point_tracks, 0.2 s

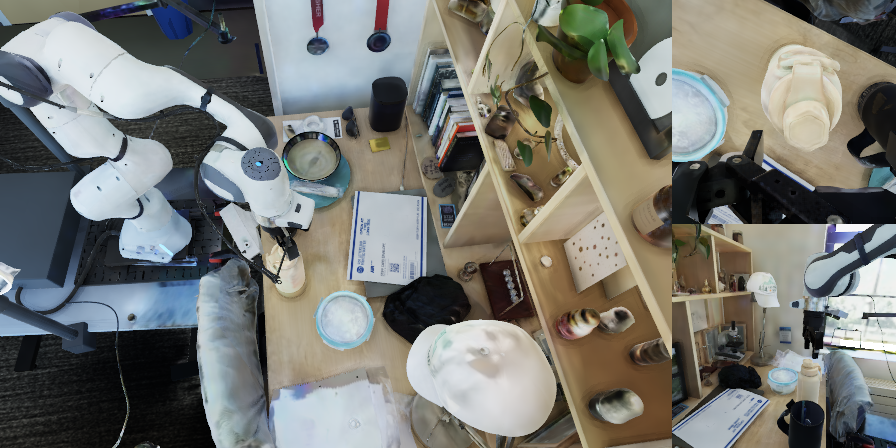R -135 44 1073, 0 44 90, -52 -77 37, 90. Camera 1266, 0 -45 -89
0: (275.8, 220.1, 0.965)
1: (292.2, 259.2, 1.052)
2: (271.5, 224.7, 1.093)

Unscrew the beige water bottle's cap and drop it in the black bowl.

0: (276.4, 220.9, 0.965)
1: (292.7, 260.1, 1.052)
2: (271.9, 225.7, 1.093)
